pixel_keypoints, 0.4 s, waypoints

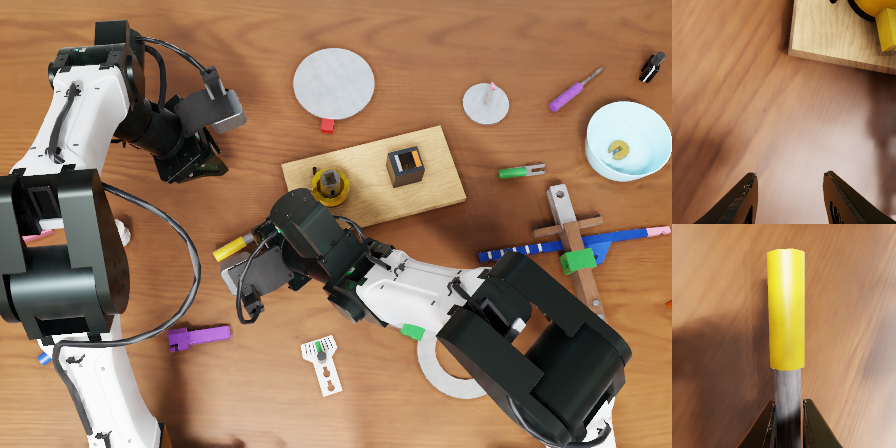R -101 13 912, -60 -19 78, -37 -80 -47, 11. L -164 -86 907, 52 26 81, 36 79 -49, 30. Camera 898, 0 -33 -94

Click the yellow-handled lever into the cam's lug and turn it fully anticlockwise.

R474544502427525498422507504 L316357500385425501376388499
